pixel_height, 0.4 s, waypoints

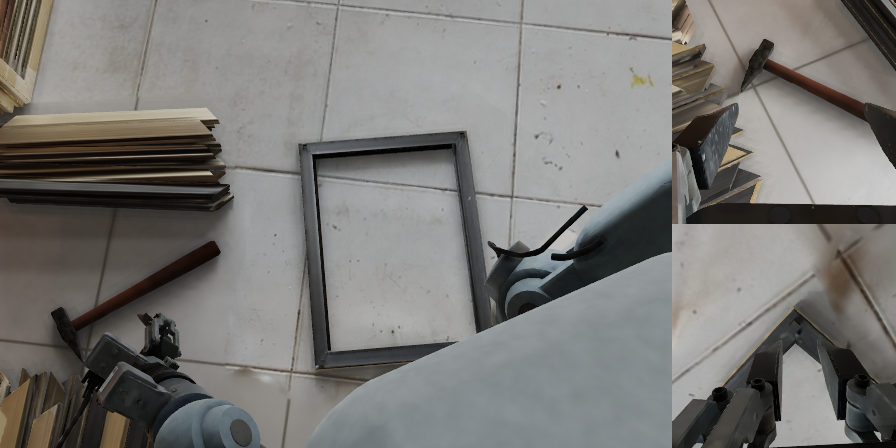R 218 1137 179, 0 100 -1, -65 -1 -76, 25. L -267 1040 161, -49 74 46, 55 -14 82, 80. Camera 1204, 0 96 29, 100 0 0

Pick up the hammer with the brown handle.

R496341068500500500501 L108316099490427474478
